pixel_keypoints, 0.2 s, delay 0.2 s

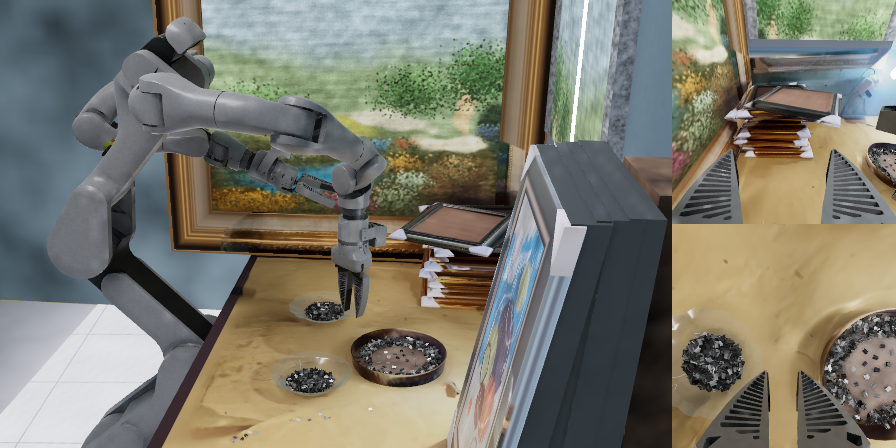R 42 205 1922, 0 94 34, 65 26 -71, 38. L -6 -75 2138, 92 39 3, -11 33 -94, 119. Camera 924, 0 -94 -34

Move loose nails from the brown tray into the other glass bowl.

R532568477525628482539645474 L458433500495469502501449498
